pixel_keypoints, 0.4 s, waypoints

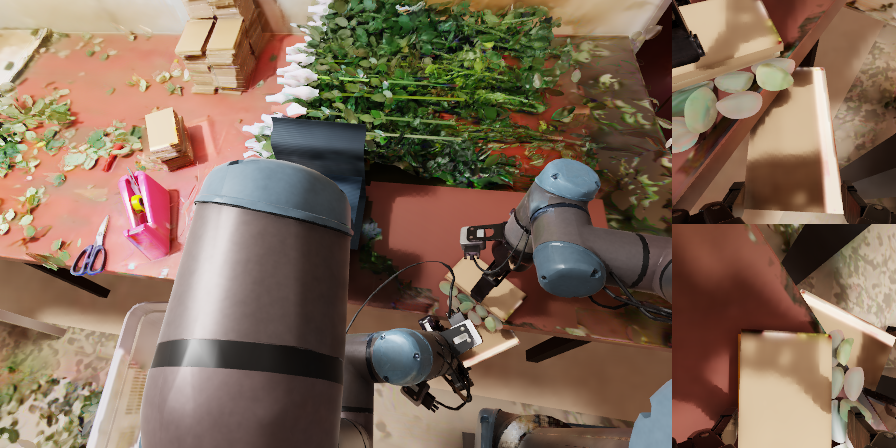R 314 128 764, -8 62 78, -72 51 -48, 87. L 249 267 766, 52 26 82, 36 80 -48, 78. Camera 781, -11 -48 -87

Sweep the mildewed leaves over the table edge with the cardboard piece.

R673547497661572500632619496 L599692501623709514609670488
